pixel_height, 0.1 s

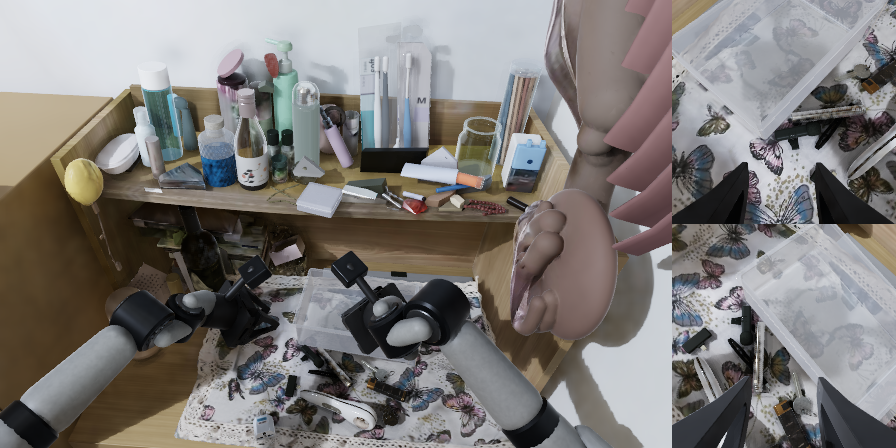R 52 597 451, -31 77 56, 77 -15 62, 38. L -110 641 481, 66 65 37, 51 -3 -86, 37. Camera 803, 1 65 76, 100 -2 0

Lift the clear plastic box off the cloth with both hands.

R372321183497517505499 L277316153496483501501
